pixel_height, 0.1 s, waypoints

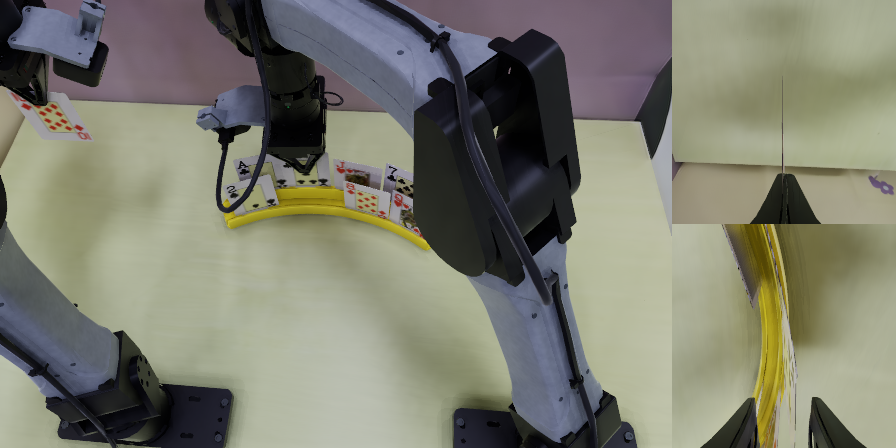R -62 493 355, 0 100 0, 2 0 100, 27. L -350 387 372, -12 99 0, 0 0 -100, 1. Camera 611, -4 89 46, 100 4 0

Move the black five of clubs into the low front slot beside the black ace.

R304158114500501500501 L037094225500500500499
